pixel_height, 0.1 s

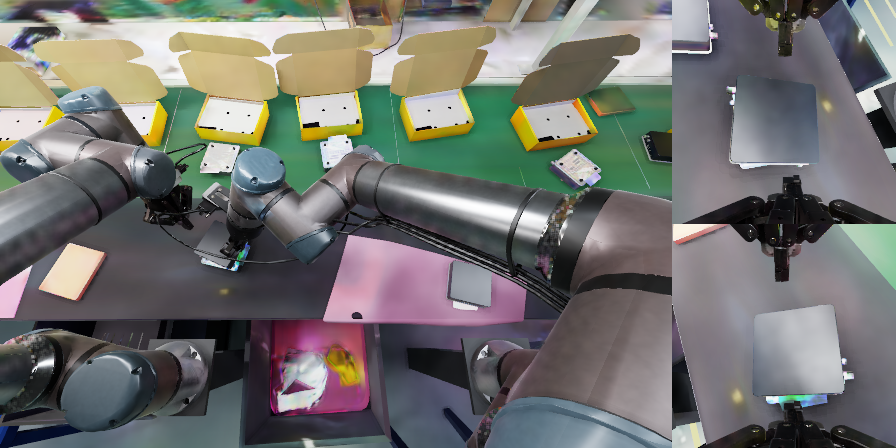R -233 640 214, -38 92 -9, 42 26 87, 0. L -372 638 268, 17 92 -36, -42 -26 -87, 1. Camera 750, 0 92 39, 100 0 0

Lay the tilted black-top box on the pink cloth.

R241246107500500500499 L188226107500500500499
